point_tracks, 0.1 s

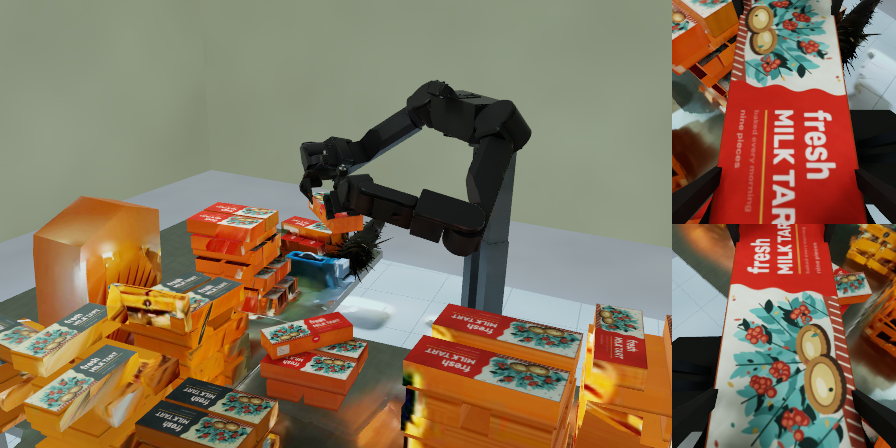R -31 -74 1944, 22 89 -39, -95 11 -29, 81. L 17 -26 1818, -24 44 87, 94 -11 32, 81. Camera 984, 0 -94 -34
0: (317.3, 165.6, 1.990)
1: (341.5, 197.9, 1.958)
2: (309.7, 201.3, 1.929)
10: (353.0, 194.7, 1.714)
11: (358.5, 213.0, 1.834)
12: (325.0, 216.7, 1.802)

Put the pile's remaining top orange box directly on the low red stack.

0: (317.2, 165.4, 1.990)
1: (344.4, 197.4, 1.961)
2: (306.5, 201.5, 1.926)
10: (353.1, 194.8, 1.714)
11: (355.0, 213.5, 1.831)
12: (328.7, 216.4, 1.805)
